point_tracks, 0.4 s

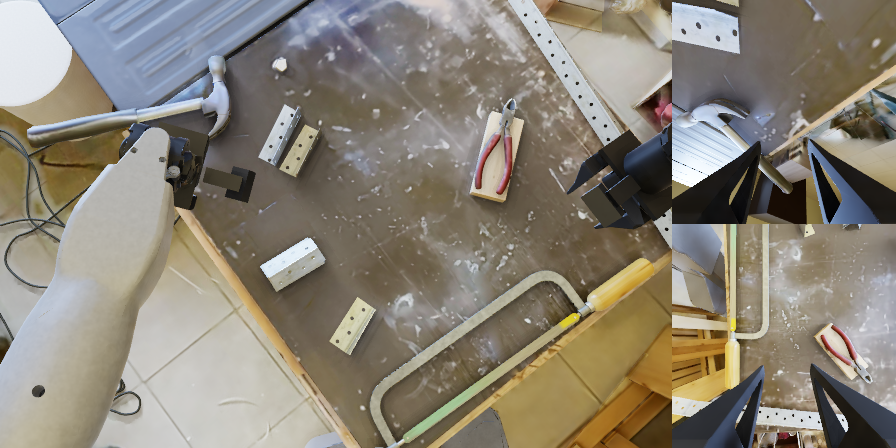R 331 -25 791, -35 40 84, -57 -81 15, 54. L -222 -78 882, -11 -3 99, -26 97 0, 56. Camera 914, 0 -18 -98
0: (664.2, 160.1, 0.690)
1: (607.5, 228.2, 0.786)
2: (572.0, 182.5, 0.797)
10: (170.4, 164.3, 0.763)
11: (176.8, 195.7, 0.882)
12: (190.5, 144.9, 0.882)

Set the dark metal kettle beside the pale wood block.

0: (663.4, 161.4, 0.692)
1: (607.4, 229.6, 0.787)
2: (571.7, 183.7, 0.799)
10: (142.5, 135.4, 0.767)
11: (154.1, 169.5, 0.887)
12: (156.6, 116.5, 0.884)
